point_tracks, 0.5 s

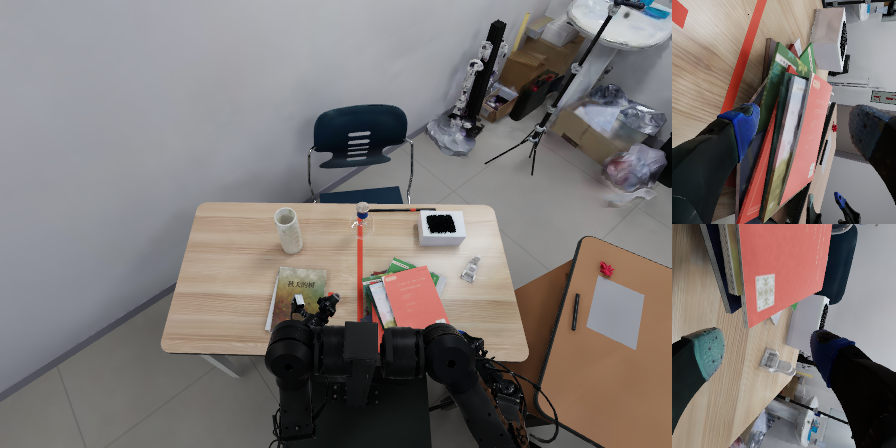R 360 343 1089, -39 -48 79, -20 -79 -58, 55. L -4 241 1132, 57 -43 70, 32 -67 -67, 59. Camera 1218, -2 -53 -85
0: (485.3, 370.9, 0.994)
1: (456.8, 346.5, 1.111)
2: (456.7, 331.1, 1.067)
10: (310.7, 325.9, 1.048)
11: (338.7, 294.8, 1.105)
12: (330.7, 308.1, 1.158)

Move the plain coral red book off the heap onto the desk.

0: (484.4, 371.5, 0.996)
1: (456.1, 347.1, 1.113)
2: (456.0, 331.5, 1.068)
10: (312.3, 328.1, 1.046)
11: (340.1, 298.0, 1.107)
12: (332.8, 310.0, 1.154)
